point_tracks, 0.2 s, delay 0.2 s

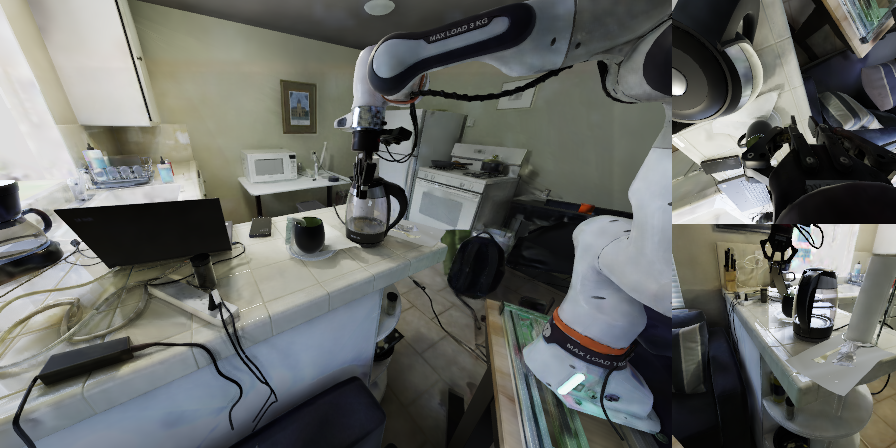R 72 -84 619, -5 97 25, 17 26 -95, 28. Camera 407, 2 -91 -42
0: (365.1, 149.7, 0.589)
1: (359.1, 193.3, 0.641)
2: (363.9, 195.4, 0.596)

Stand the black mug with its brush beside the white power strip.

0: (321.2, 160.4, 0.642)
1: (315.2, 200.0, 0.688)
2: (319.8, 202.1, 0.645)
